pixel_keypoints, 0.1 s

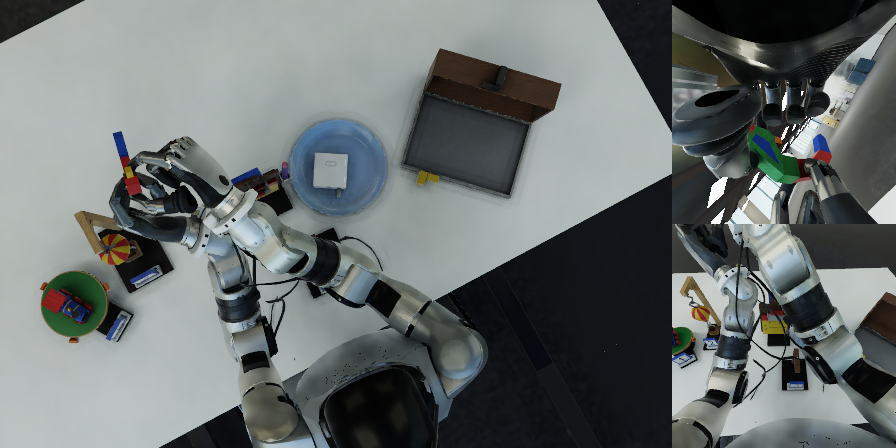R -251 -50 923, -98 20 -5, 17 92 35, 26, tips -5 -71 136, -6 -111 134, 5 -76 88, 19 -80 86, 30 -85 75. L -270 -59 970, -12 -84 -52, -90 32 -30, 11, tips 0 83 132, -3 107 132, 7 79 84, 22 81 85, 36 82 77. Camera 1339, 0 -7 -100

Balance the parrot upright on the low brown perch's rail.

R395413499295411497307470501t500500500i500498501m500500500l500500500 L319545501289437503304430500t500500500l500500500
